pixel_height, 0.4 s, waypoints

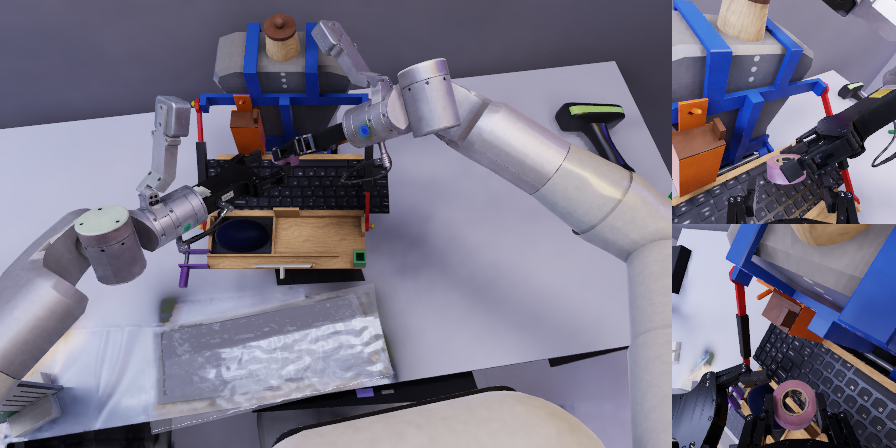R -71 630 391, -73 67 14, 63 58 52, 40. L -105 623 363, 64 37 67, 76 -35 -54, 61. Camera 848, 0 92 39, 100 0 0

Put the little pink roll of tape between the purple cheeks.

R292152218500500500460 L282158209499499500501
